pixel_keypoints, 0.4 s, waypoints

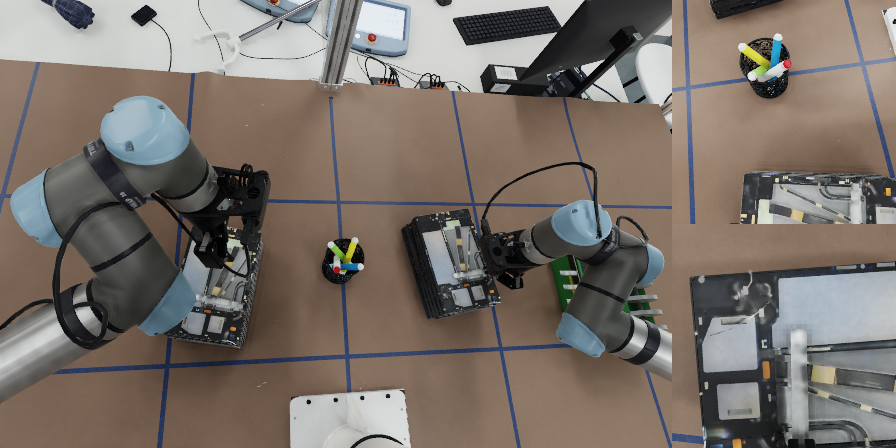R 363 106 958, -16 36 92, -17 -93 33, 8. L -178 20 713, 9 40 91, -12 91 -39, 88. Camera 980, 17 -37 -92

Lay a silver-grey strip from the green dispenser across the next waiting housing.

R679547512654583507648556513 L374472500
